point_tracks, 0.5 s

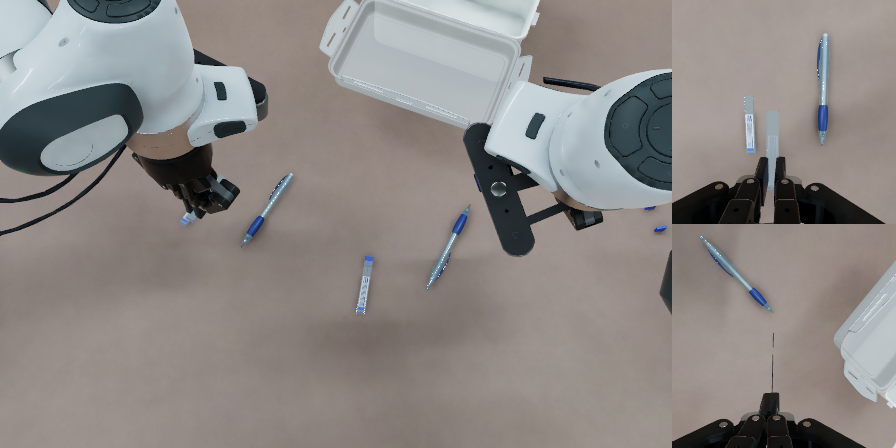R 236 -57 739, 10 -1 99, -33 -94 2, 1. L -167 -23 814, -1 43 90, 86 47 -21, 10. Camera 799, 1 -43 -90
0: (580.2, 163.0, 0.619)
1: (555.5, 180.3, 0.739)
2: (549.0, 162.3, 0.739)
10: (176.9, 152.4, 0.706)
11: (207.2, 210.8, 0.811)
12: (187.0, 199.4, 0.818)

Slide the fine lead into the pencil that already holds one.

0: (580.3, 163.2, 0.620)
1: (555.5, 180.3, 0.739)
2: (549.2, 162.7, 0.739)
10: (187.3, 169.0, 0.744)
11: (213.9, 221.8, 0.850)
12: (195.2, 211.6, 0.856)
